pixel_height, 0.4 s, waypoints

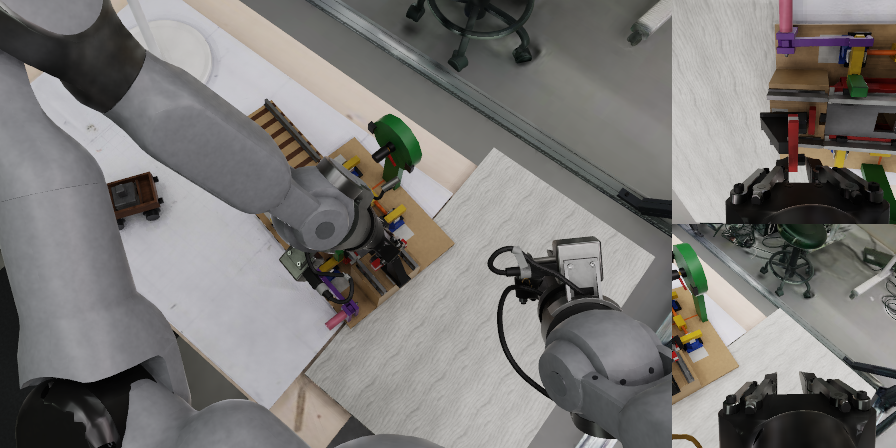R 272 770 265, 13 78 61, 98 -21 6, 24. L 96 896 327, 42 89 18, -62 14 77, 18. Camera 1016, 0 93 37, 100 0 0

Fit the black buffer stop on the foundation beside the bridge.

R539255246500500500501 L392240118501500501482
